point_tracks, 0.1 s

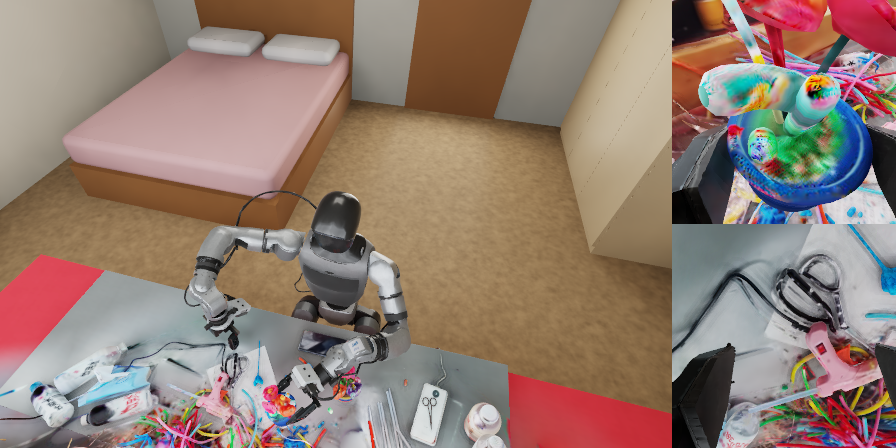R -317 327 1081, -3 73 68, 75 47 -46, 79. L -127 433 894, -79 58 -21, -58 -58 57, 69. Camera 1141, 0 -70 -71
0: (217.8, 314.6, 0.999)
1: (214.9, 328.0, 1.104)
2: (236.1, 349.0, 1.059)
10: (322.7, 373.6, 0.919)
11: (273.3, 391.4, 0.920)
12: (292.1, 423.9, 0.869)

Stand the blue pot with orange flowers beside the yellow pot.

0: (217.8, 314.6, 0.999)
1: (214.8, 327.8, 1.105)
2: (236.3, 349.1, 1.059)
10: (317.1, 359.4, 0.951)
11: (273.7, 383.5, 0.943)
12: (283.4, 400.1, 0.916)
